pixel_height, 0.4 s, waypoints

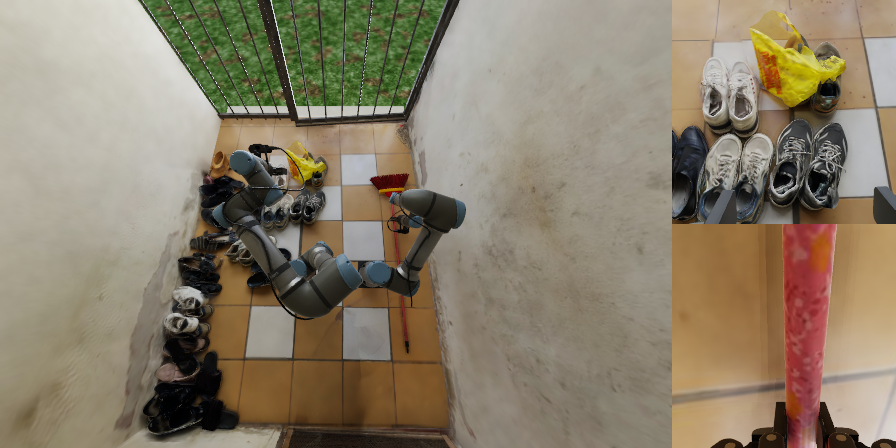R 436 1361 478, -16 91 38, -99 -17 -1, 20. L -299 780 507, 2 89 47, 100 -2 0, 88. Camera 1389, -1 95 31, 100 1 0

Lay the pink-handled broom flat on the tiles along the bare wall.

R394219024500500500480 L274173609
